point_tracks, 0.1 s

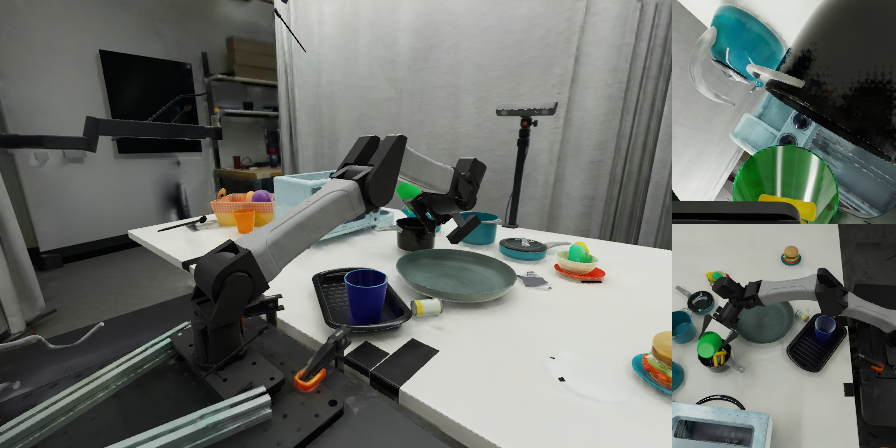R 220 -84 920, -24 5 97, -77 60 -22, 67. Camera 327, -3 -97 -26
0: (437.5, 187.6, 0.804)
1: (425.4, 185.3, 0.929)
2: (403.3, 203.4, 0.911)

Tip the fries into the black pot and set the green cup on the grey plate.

0: (435.2, 179.9, 0.801)
1: (422.9, 177.9, 0.926)
2: (402.6, 196.0, 0.910)
